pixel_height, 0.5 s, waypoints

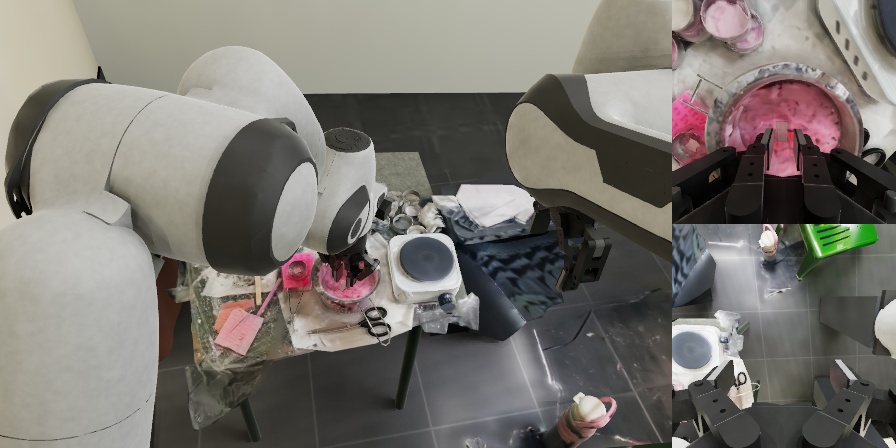R 261 526 402, 2 100 -4, 10 -4 -99, 85. L 10 818 581, 0 100 0, 84 0 -54, 20. Camera 870, -1 76 65, 100 1 0

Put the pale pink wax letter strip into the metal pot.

L343264095500500500540
